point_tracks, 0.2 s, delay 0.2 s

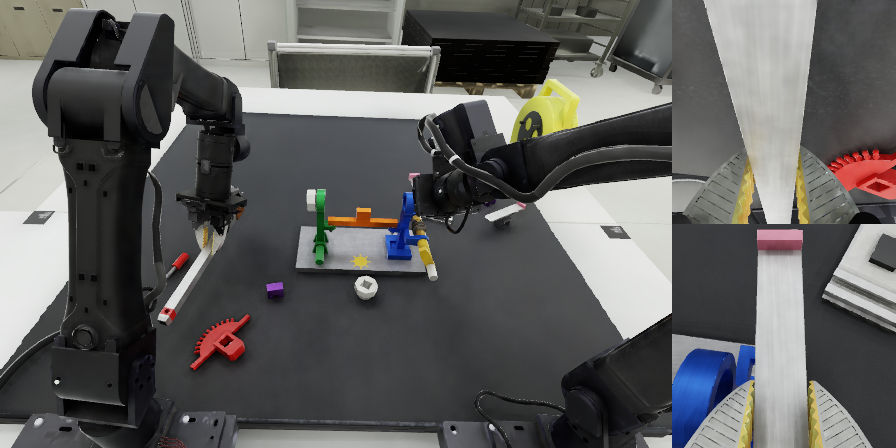R 163 -42 641, -12 8 99, 99 -6 12, 20. L -225 38 636, -16 95 26, 97 20 -13, 16. Camera 522, 4 -76 -65
0: (456.8, 188.9, 0.523)
1: (415.9, 201.4, 0.639)
2: (436.9, 200.2, 0.644)
10: (214.6, 179.0, 0.605)
11: (219.2, 247.2, 0.633)
12: (200.6, 243.2, 0.638)

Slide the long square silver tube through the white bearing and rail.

0: (455.0, 187.3, 0.523)
1: (419.9, 199.3, 0.641)
2: (430.6, 198.7, 0.643)
10: (203.6, 169.5, 0.598)
11: (217.7, 236.1, 0.637)
12: (206.0, 236.9, 0.634)
